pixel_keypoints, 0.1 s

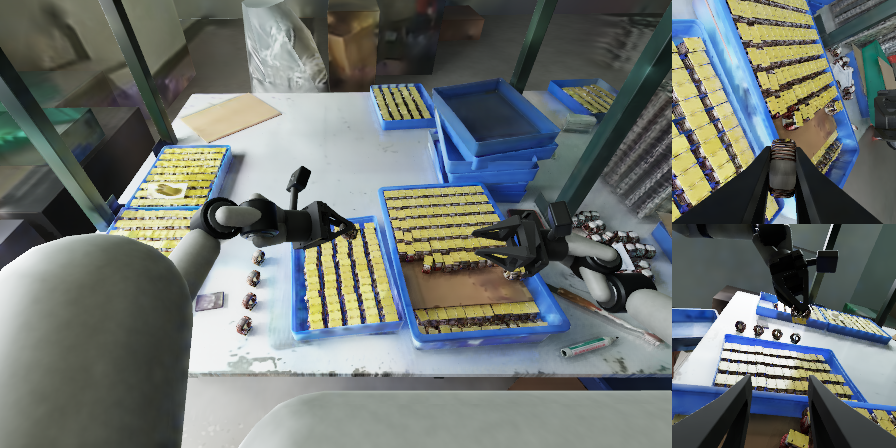R 257 33 590, -100 -4 5, 6 -86 50, 35. L 16 6 643, 82 2 58, 56 -27 -78, 15. Base. Camera 643, -1 -71 -71

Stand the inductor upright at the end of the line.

R713531500647550499641504503 L442493511500497524490502515 B500500500
